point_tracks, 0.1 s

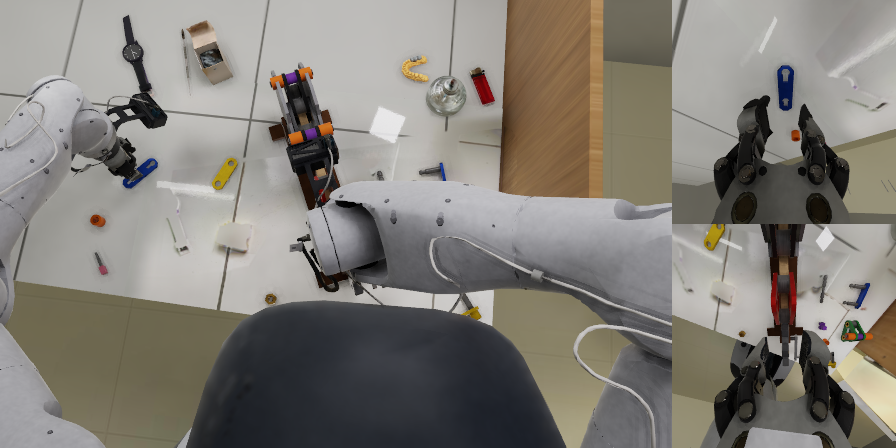R 3 -15 829, -9 -10 99, 95 -31 5, 43. L -405 -112 1025, -1 21 98, 67 73 -15, 38. Camera 1030, 0 -21 -98
0: (346.2, 221.9, 0.710)
1: (318.9, 220.5, 0.827)
2: (356.9, 208.2, 0.831)
10: (102.8, 145.2, 0.907)
11: (138.2, 177.5, 1.020)
12: (120.2, 156.6, 1.029)

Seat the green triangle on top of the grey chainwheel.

0: (346.3, 221.4, 0.706)
1: (318.8, 219.8, 0.823)
2: (357.1, 207.5, 0.826)
10: (102.7, 145.2, 0.907)
11: (138.3, 177.7, 1.020)
12: (120.0, 156.5, 1.029)
